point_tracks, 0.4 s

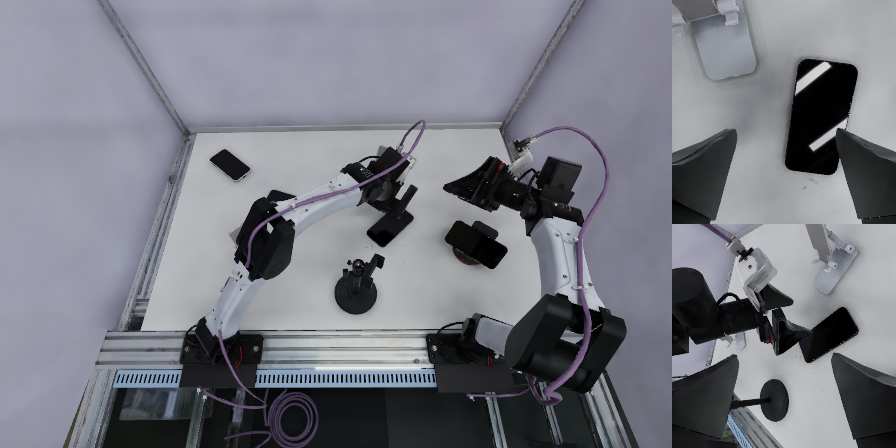R 289 -81 752, -63 -45 63, 65 13 75, 89. L 136 -61 913, 37 -3 93, 78 55 -30, 90. Camera 847, -2 -50 -87
0: (507.6, 211.1, 0.676)
1: (449.3, 184.5, 0.711)
2: (466.1, 194.3, 0.792)
10: (372.3, 201.1, 0.802)
11: (399.5, 213.0, 0.897)
12: (368.0, 192.9, 0.930)

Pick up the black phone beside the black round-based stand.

0: (506.1, 215.1, 0.685)
1: (448.7, 188.5, 0.718)
2: (464.1, 199.1, 0.802)
10: (380.8, 205.3, 0.807)
11: (407.7, 221.1, 0.896)
12: (377.8, 198.8, 0.935)
